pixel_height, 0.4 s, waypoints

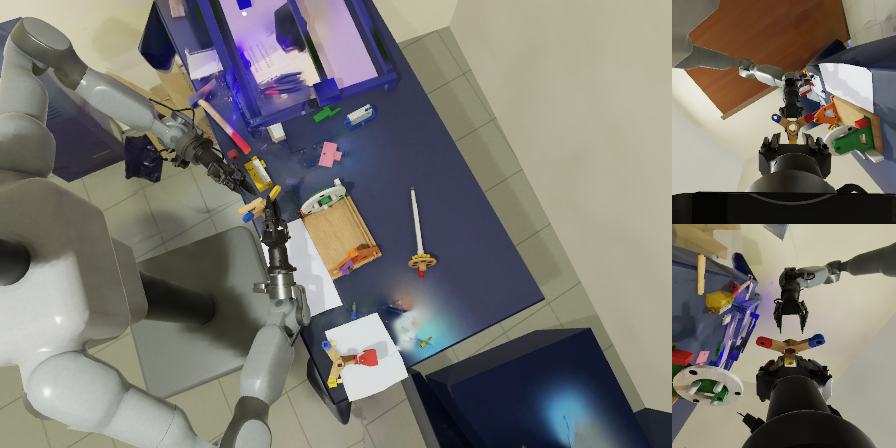R -164 1097 347, -12 -26 96, -37 -89 -28, 25. L -227 1109 370, 74 -8 -67, 36 88 30, 54. Camera 1344, 0 97 25, 100 0 0

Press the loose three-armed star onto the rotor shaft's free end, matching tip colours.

R271200249502500501475 L247194231500500500499
